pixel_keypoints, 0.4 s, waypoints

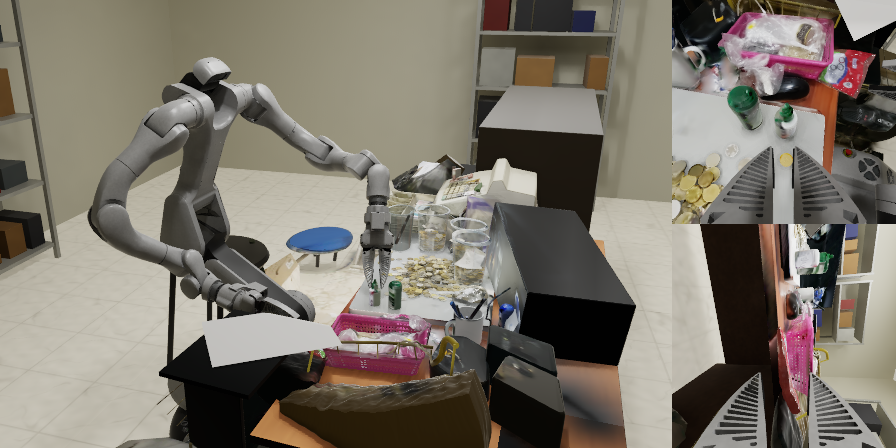R -120 280 1699, 86 32 -40, 13 -89 -44, 59. L 119 179 1844, -4 96 -26, -100 -2 6, 25. Camera 840, 0 -94 -34

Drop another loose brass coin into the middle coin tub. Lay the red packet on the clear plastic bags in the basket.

R438641490472683489476643489 L540542503529601503547601503
